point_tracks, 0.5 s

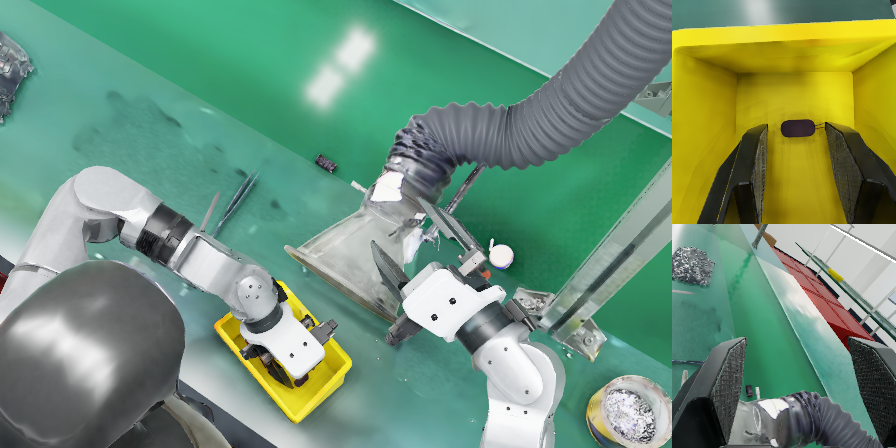R 60 5 685, -57 -73 37, 69 -67 -27, 56. L -46 194 947, 36 73 58, -74 60 -30, 31. Camera 964, 0 -43 -90
0: (484.6, 331.6, 0.640)
1: (372.4, 257.0, 0.695)
2: (430.7, 202.1, 0.675)
10: (261.3, 313.9, 0.877)
11: (284.8, 388.8, 0.940)
12: (315.1, 362.3, 0.955)

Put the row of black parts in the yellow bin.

0: (484.5, 331.4, 0.640)
1: (372.4, 256.7, 0.695)
2: (430.6, 201.9, 0.675)
10: (208.2, 268.7, 0.862)
11: (262.5, 343.6, 0.912)
12: (288.0, 310.4, 0.925)
